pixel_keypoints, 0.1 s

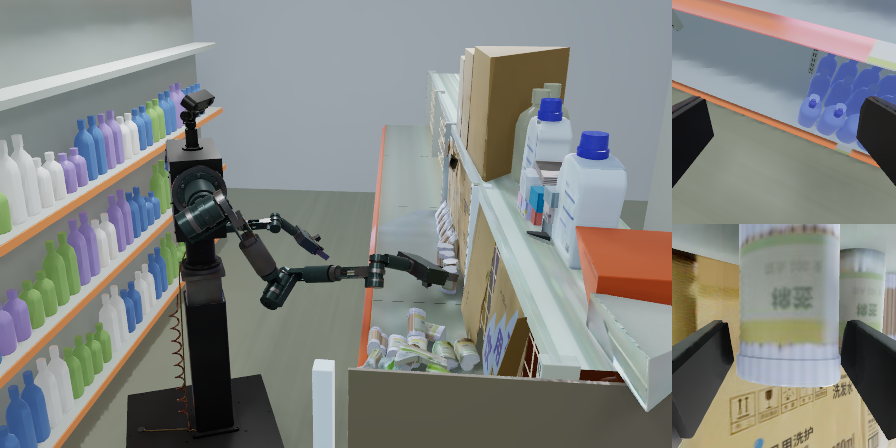R 345 154 1972, 81 19 56, -50 -29 82, 58. L -58 130 2835, 71 55 44, 29 34 -89, 80. Base. Head -31 36. Camera 885, 0 -94 -34

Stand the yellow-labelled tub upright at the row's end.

R578560493616578491598562495 L467522500490550500484537500 B500500500
